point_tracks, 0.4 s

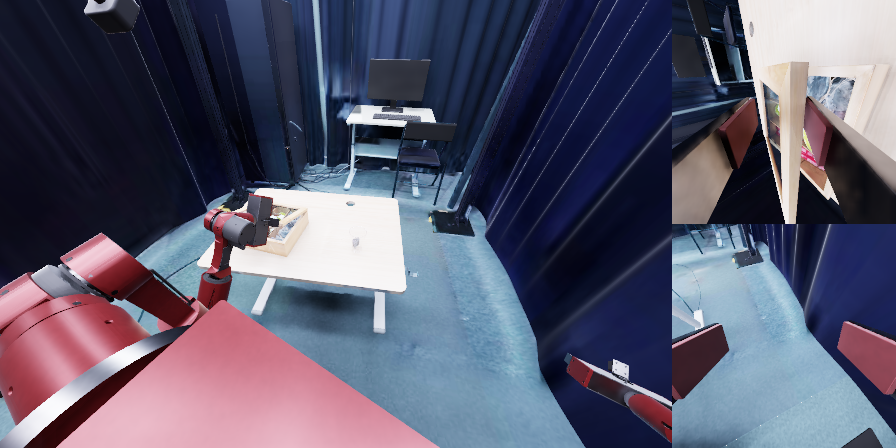R 685 389 609, 40 13 91, 84 34 -42, 92. L -222 -13 835, 24 -2 97, -17 98 6, 38. Base. Head 31 39. Camera 674, 0 -78 -63
0: (627.3, 394.5, 0.500)
1: (566.6, 357.7, 0.632)
2: (621.7, 382.9, 0.586)
10: (256.1, 220.4, 0.719)
11: (274.0, 228.1, 0.837)
12: (276.5, 212.5, 0.833)
base: (0.000, 0.000, 0.000)
head: (0.547, 0.679)

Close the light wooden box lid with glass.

0: (627.2, 394.5, 0.500)
1: (566.5, 357.7, 0.633)
2: (621.6, 382.9, 0.586)
10: (256.0, 229.1, 0.727)
11: (274.0, 234.6, 0.846)
12: (276.2, 219.4, 0.841)
head: (0.545, 0.678)
